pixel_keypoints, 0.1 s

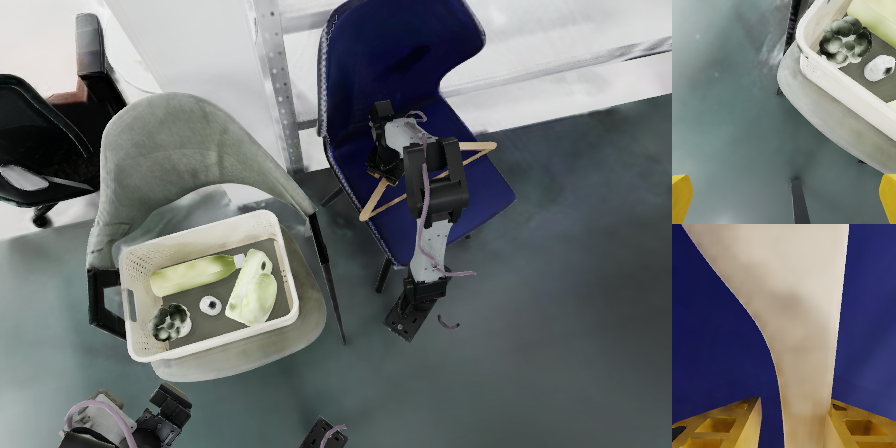R 131 -128 1155, 2 34 94, 85 49 -20, 27. L -308 320 681, -36 2 93, 60 -76 25, 94. Camera 1046, 0 -32 -95

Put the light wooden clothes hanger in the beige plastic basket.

R552398500544428497552433502 L303852500
